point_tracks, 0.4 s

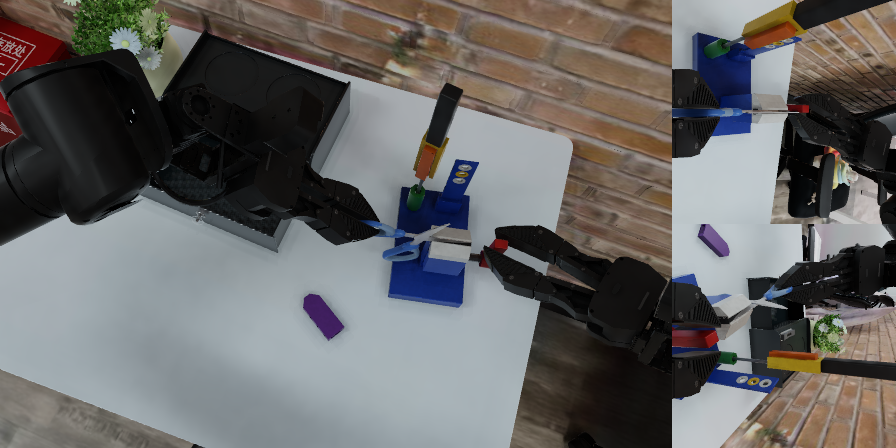R 197 28 678, -75 -39 53, 58 -77 26, 23. L 33 2 668, 72 36 59, -15 91 -38, 7. Camera 771, 0 -38 -93
0: (599.9, 292.7, 0.615)
1: (490.8, 261.4, 0.673)
2: (509.0, 233.4, 0.684)
10: (285.2, 184.6, 0.597)
11: (362.4, 236.1, 0.663)
12: (365.3, 215.2, 0.673)

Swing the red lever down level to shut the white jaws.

0: (598.0, 314.6, 0.614)
1: (491.6, 281.2, 0.680)
2: (504.8, 252.7, 0.675)
10: (286.0, 183.5, 0.596)
11: (363.8, 232.4, 0.662)
12: (366.0, 216.9, 0.670)
